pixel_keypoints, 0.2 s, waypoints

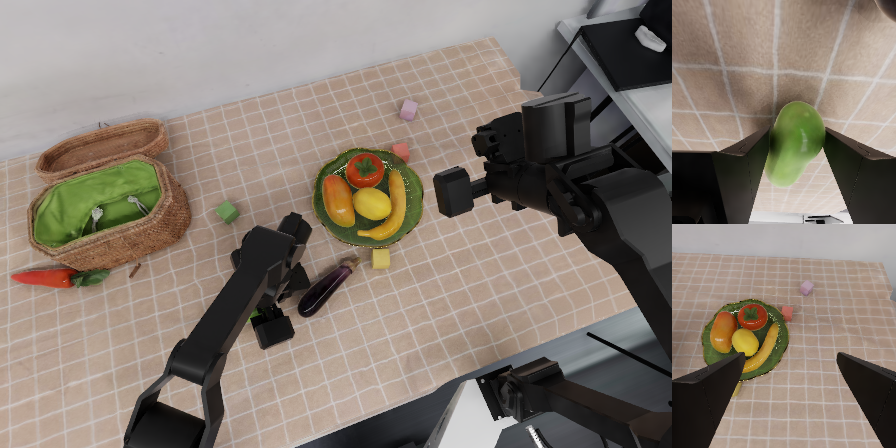R 214 -85 576, -22 -28 94, 94 -33 12, 86. L -161 163 718, -35 49 80, 40 85 -35, 41. Camera 756, 0 -38 -93

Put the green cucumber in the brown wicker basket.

R687440501603435501665405501 L424580465414623478410608459
